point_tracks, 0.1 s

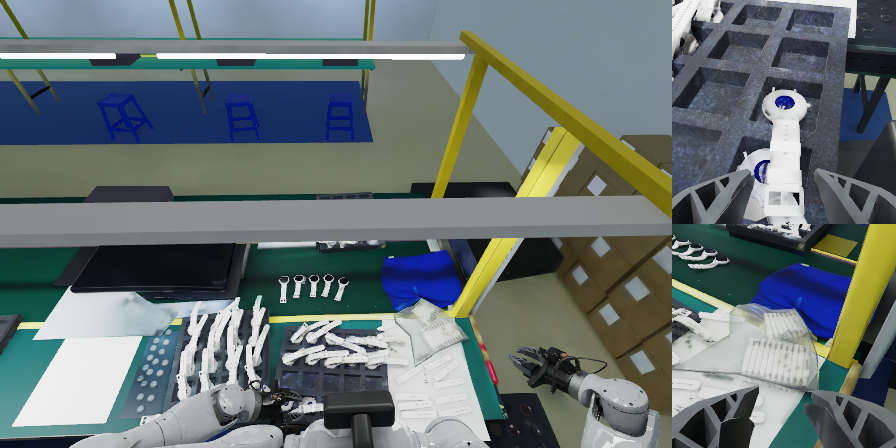R 540 390 897, -42 -10 90, 85 -38 35, 32. L -117 591 970, 75 37 55, 17 70 -69, 34. Camera 1178, 1 -71 -71
0: (561.0, 377.4, 0.789)
1: (511.4, 359.5, 0.888)
2: (522.6, 350.2, 0.906)
10: (267.2, 405.9, 0.904)
11: (300.5, 416.7, 0.951)
12: (299.2, 398.0, 0.989)

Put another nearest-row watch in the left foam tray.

0: (561.0, 377.4, 0.789)
1: (511.5, 359.5, 0.888)
2: (522.6, 350.2, 0.906)
10: (268.5, 406.5, 0.907)
11: (301.7, 417.2, 0.954)
12: (300.3, 398.5, 0.991)
